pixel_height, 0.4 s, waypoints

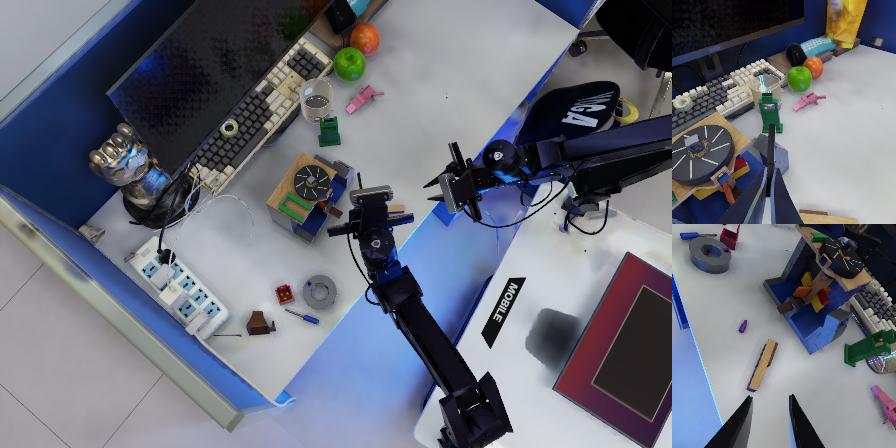R 201 1180 403, -83 55 -7, -34 -41 85, 24. L 53 1124 377, -18 33 93, 98 5 18, 5. Camera 1332, 0 96 27, 100 0 0

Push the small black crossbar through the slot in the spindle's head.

R413201123491533525501 L345198204491465490495
